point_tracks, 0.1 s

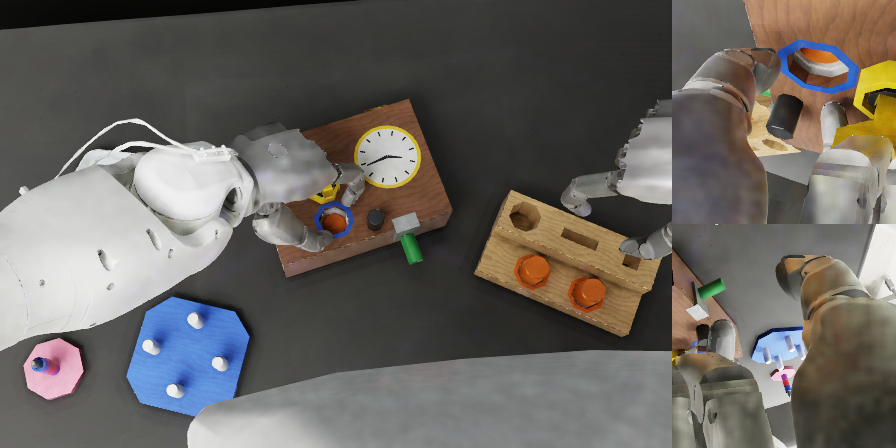R 253 0 716, -12 39 91, 72 67 -19, 40, tips -50 -73 198, -47 -119 197, -22 -77 97, -3 -81 92, 17 -86 82. L -3 -7 848, 31 41 86, 48 -85 23, 35, tips -45 80 196, -43 123 196, -17 81 98, 1 83 91, 21 85 83. Camera 899, 0 -27 -96
0: (677.9, 165.0, 0.606)
1: (584.5, 202.8, 0.721)
2: (635.6, 246.2, 0.710)
3: (-0.050, -0.073, 0.198)
4: (-0.047, -0.119, 0.197)
5: (-0.022, -0.077, 0.097)
6: (-0.003, -0.081, 0.092)
7: (0.017, -0.086, 0.082)
10: (294.8, 165.5, 0.745)
11: (345.3, 196.5, 0.855)
12: (321.2, 238.6, 0.842)
13: (-0.045, 0.080, 0.196)
14: (-0.043, 0.123, 0.196)
15: (-0.017, 0.081, 0.098)
16: (0.001, 0.083, 0.091)
17: (0.021, 0.085, 0.083)

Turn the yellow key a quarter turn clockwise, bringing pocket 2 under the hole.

0: (677.9, 164.9, 0.606)
1: (583.7, 202.0, 0.722)
2: (636.5, 246.8, 0.710)
3: (-0.050, -0.074, 0.198)
6: (-0.003, -0.081, 0.091)
10: (294.4, 163.6, 0.739)
11: (345.9, 193.8, 0.849)
12: (320.3, 238.7, 0.836)
13: (-0.045, 0.080, 0.195)
14: (-0.043, 0.122, 0.195)
15: (-0.018, 0.081, 0.098)
